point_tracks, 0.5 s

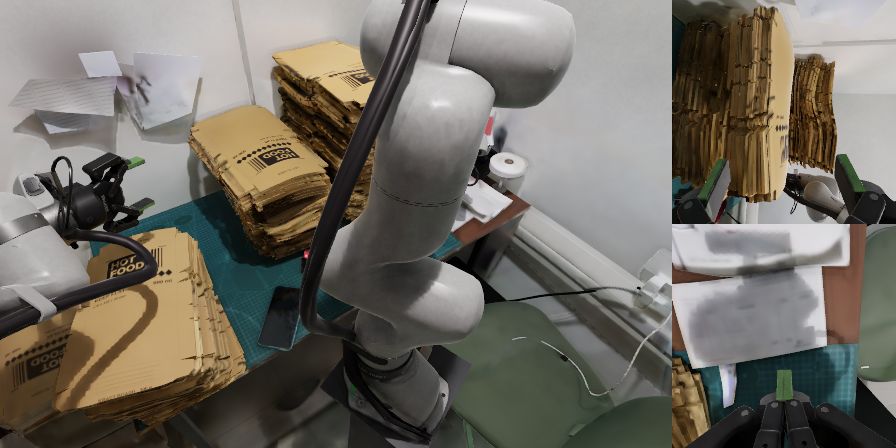R 304 -82 1036, 13 64 76, 54 59 -59, 0. L -388 -90 748, 47 -48 75, 9 -81 -58, 91. Camera 795, 0 -69 -72
0: (447.3, 162.7, 0.945)
1: (440.3, 193.1, 1.042)
2: (445.4, 197.0, 1.030)
10: (90.8, 206.1, 0.658)
11: (141.5, 155.6, 0.716)
12: (152.6, 203.1, 0.780)

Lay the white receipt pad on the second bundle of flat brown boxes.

0: (450.4, 164.6, 0.981)
1: (444.7, 192.5, 1.080)
2: (449.5, 196.3, 1.068)
10: (90.8, 206.1, 0.658)
11: (141.5, 155.6, 0.716)
12: (152.6, 203.0, 0.780)
